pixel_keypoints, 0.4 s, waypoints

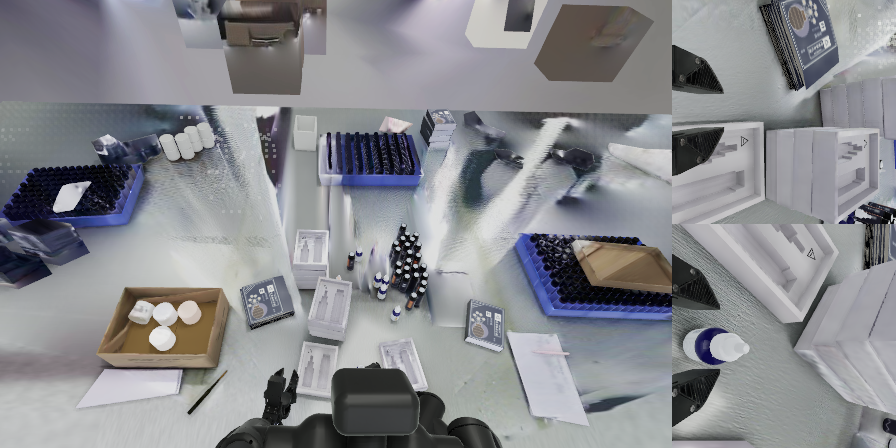R 91 538 1188, -35 -3 94, 88 -34 32, 55. L -160 499 1101, 9 -25 96, 99 13 -6, 33. Camera 1296, 3 -64 -77

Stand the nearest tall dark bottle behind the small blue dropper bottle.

R557753449531732456553718456 L443764500461725500444721500
